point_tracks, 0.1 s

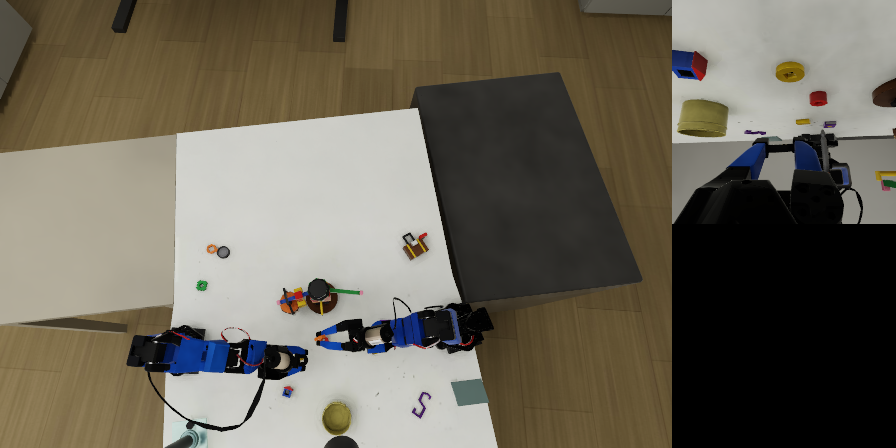R -28 254 760, -100 10 1, -9 -93 36, 9. L -77 290 773, 80 27 54, 9 -94 33, 24. Camera 894, -1 -33 -94
0: (379.5, 338.5, 0.758)
1: (323.5, 351.1, 0.755)
2: (322.5, 336.5, 0.765)
10: (248.7, 354.6, 0.707)
11: (301.7, 347.6, 0.780)
12: (299.1, 369.5, 0.765)

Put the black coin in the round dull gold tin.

0: (379.4, 338.5, 0.759)
1: (323.3, 348.7, 0.756)
2: (322.6, 338.8, 0.764)
10: (256.9, 367.0, 0.682)
11: (308.0, 368.1, 0.754)
12: (306.2, 378.2, 0.748)
